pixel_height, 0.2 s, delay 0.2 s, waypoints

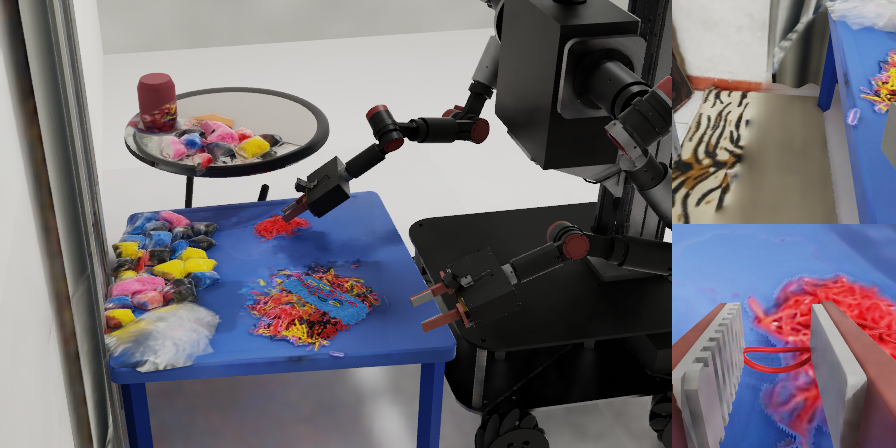R -109 1057 1879, -80 60 -2, -3 0 100, 22. L 156 977 1380, -91 37 -17, -18 -1 98, 70. Camera 1118, 0 50 87, 100 0 0

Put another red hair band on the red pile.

R284210035501531502496 L423312142500500500500
